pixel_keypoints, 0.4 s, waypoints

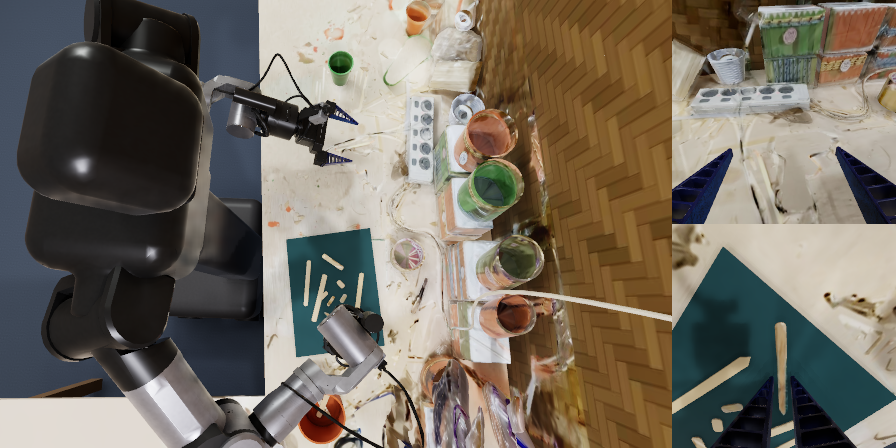R 13 262 1054, 1 19 98, -66 74 -14, 19. L 41 -214 1079, 94 21 26, -16 96 -21, 103. Camera 1102, 0 -19 -98

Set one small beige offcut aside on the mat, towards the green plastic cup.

R505653472511641475496659475
